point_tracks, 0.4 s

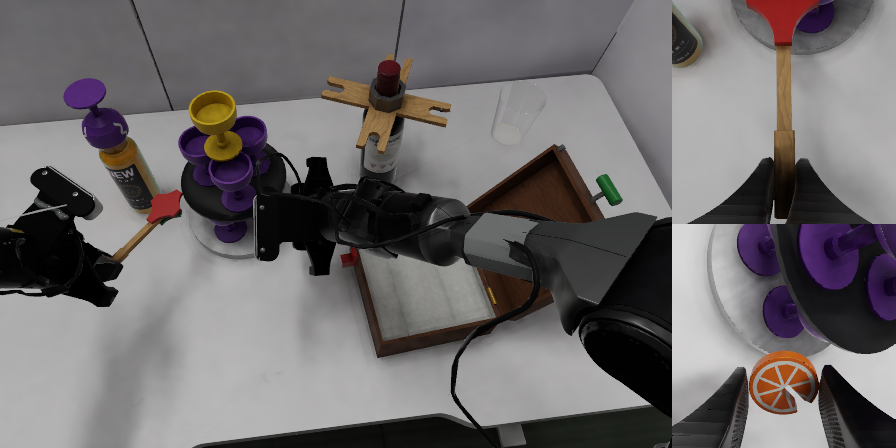R -54 -10 693, -42 0 91, -3 -100 -1, 36. L -280 50 618, 23 15 96, 83 49 -28, 11. Camera 694, 0 -51 -86
0: (333.1, 215.0, 0.584)
1: (297.2, 237.2, 0.693)
2: (296.0, 196.4, 0.692)
10: (24.4, 256.8, 0.502)
11: (114.7, 271.6, 0.613)
12: (96.9, 258.7, 0.622)

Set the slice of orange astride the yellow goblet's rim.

0: (343.9, 180.7, 0.571)
1: (284.5, 191.1, 0.667)
2: (296.4, 151.5, 0.667)
10: (24.3, 256.6, 0.502)
11: (111.5, 269.3, 0.615)
12: (99.9, 260.9, 0.620)
